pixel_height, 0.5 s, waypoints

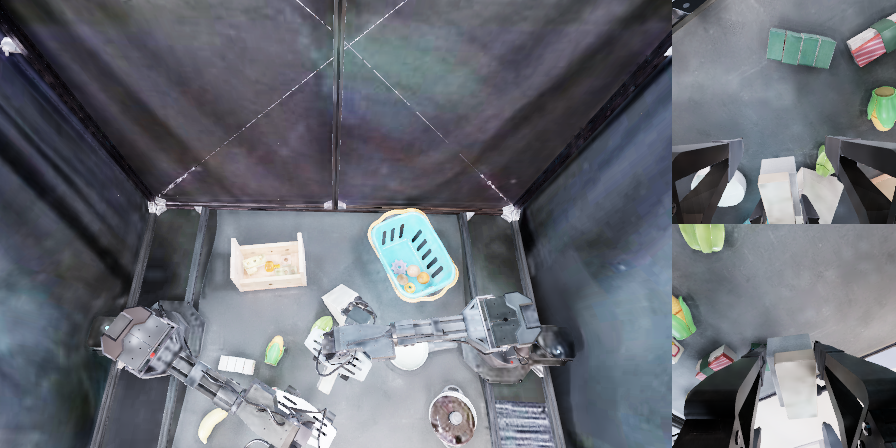R 10 980 92, -3 100 -9, 85 -2 -52, 34. L -41 965 7, 11 98 18, -85 0 52, 64. Camera 1142, 1 90 43, 100 -2 0

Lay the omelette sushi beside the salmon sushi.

R333366162500500500466 L324386170500486499500
